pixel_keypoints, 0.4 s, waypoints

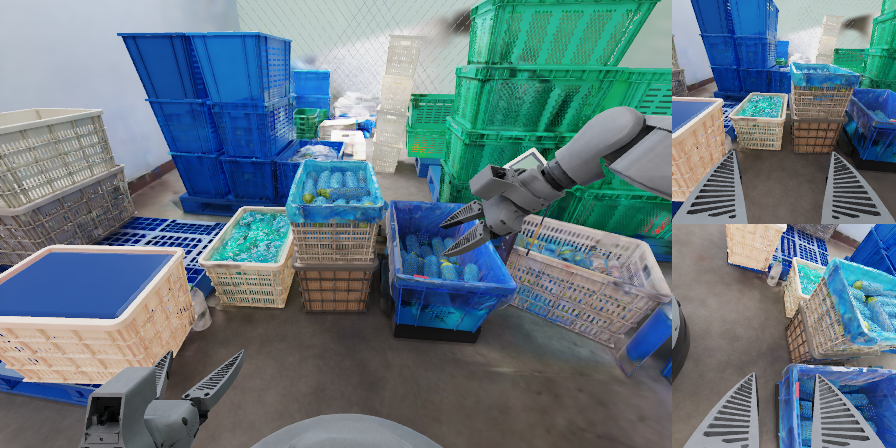R 270 35 654, -45 48 76, 17 -78 60, 72. L -235 240 486, 1 -15 99, 100 -1 -1, 118. Base. Camera 995, 0 -86 -51

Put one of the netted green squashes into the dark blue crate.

R655484500613544503610502497 L328783500 B520504502
